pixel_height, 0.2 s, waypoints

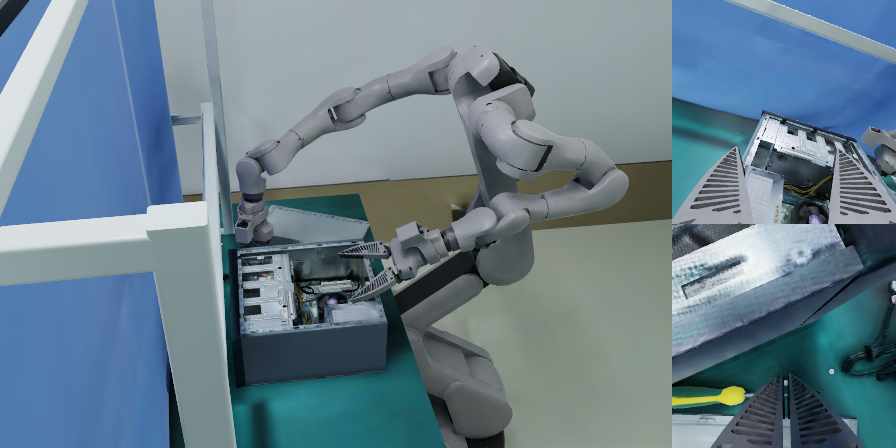R -234 1285 1632, -3 99 -10, -97 0 26, 5. L 30 1056 1323, -93 37 -8, -20 -29 94, 119. Camera 1314, 0 56 83, 100 0 0

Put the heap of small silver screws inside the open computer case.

R256260056500500501495
